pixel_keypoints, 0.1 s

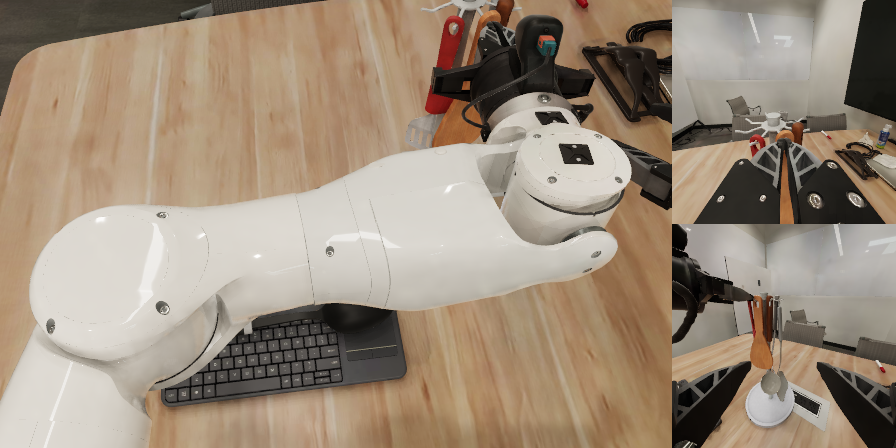R 330 -99 609, -62 -54 56, 77 -53 34, 82. L 165 -200 587, 2 -75 66, 100 2 -1, 0. Camera 800, 0 -55 -84

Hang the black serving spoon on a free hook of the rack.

R887448500770401499827332501 L676321502664218502645219502
